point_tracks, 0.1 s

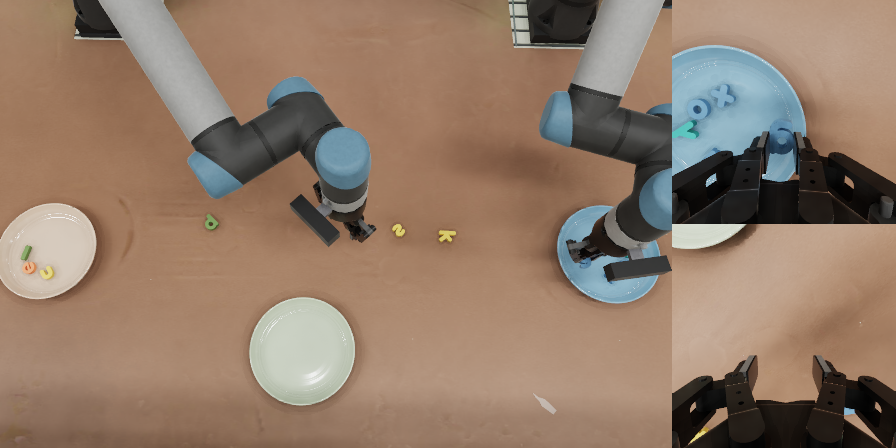R 16 -2 1012, 2 32 95, -69 -68 25, 50. L 467 57 1002, 2 33 94, -99 13 -3, 21. Camera 1055, -2 -32 -95
0: (344.0, 199.4, 0.898)
1: (357.2, 235.5, 1.003)
2: (331.5, 210.3, 1.020)
10: (617.3, 234.4, 0.888)
11: (575.7, 255.8, 1.001)
12: (597.3, 252.9, 1.002)

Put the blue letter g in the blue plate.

0: (388.2, 196.6, 0.911)
1: (396.8, 232.2, 1.016)
2: (370.4, 207.7, 1.033)
10: (626.9, 242.3, 0.914)
11: (590.8, 261.3, 1.027)
12: (601.2, 259.8, 1.028)
